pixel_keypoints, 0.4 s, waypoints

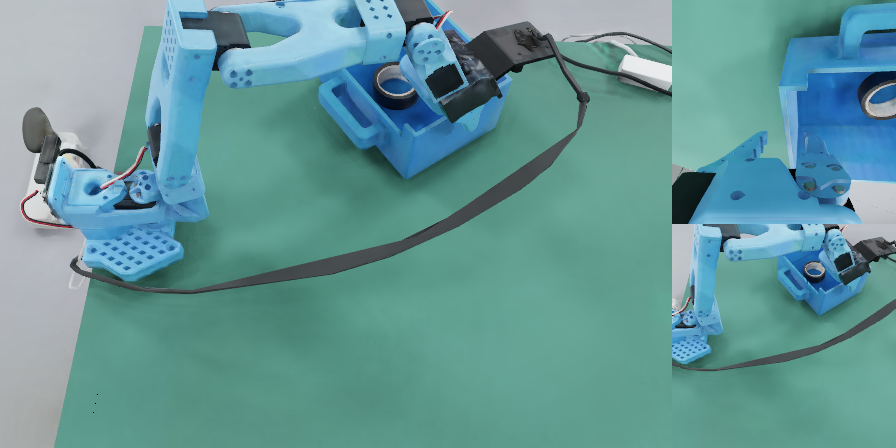R 114 -104 633, 39 33 86, -48 -72 50, 29. Camera 583, 0 -48 -88

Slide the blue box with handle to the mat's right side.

R587234521637367517605314519
